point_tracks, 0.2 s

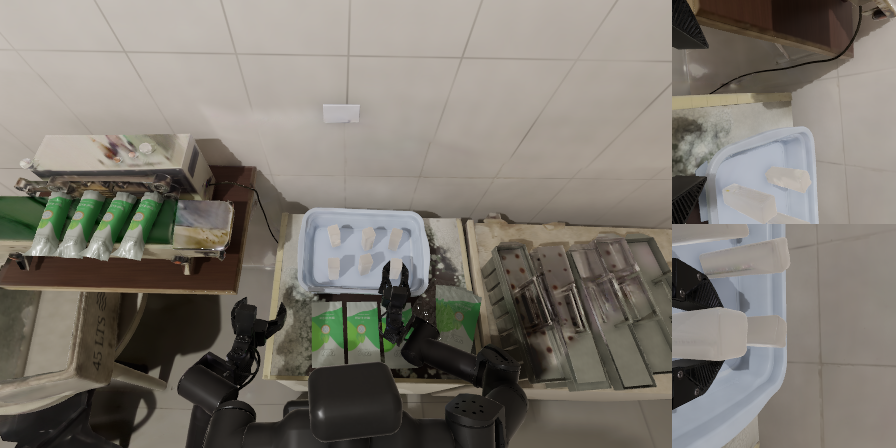R 213 150 1320, 14 -73 67, 99 12 -7, 39. L -216 232 1127, 10 -46 88, 99 14 -4, 103. Camera 1340, 0 -46 -89
0: (394.4, 294.4, 1.240)
1: (387.2, 264.6, 1.323)
2: (403.7, 266.7, 1.318)
10: (253.9, 327.5, 1.022)
11: (285.2, 302.6, 1.125)
12: (245.8, 296.7, 1.130)

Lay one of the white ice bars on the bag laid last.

0: (394.6, 294.1, 1.241)
1: (392.7, 265.0, 1.321)
2: (398.3, 265.7, 1.320)
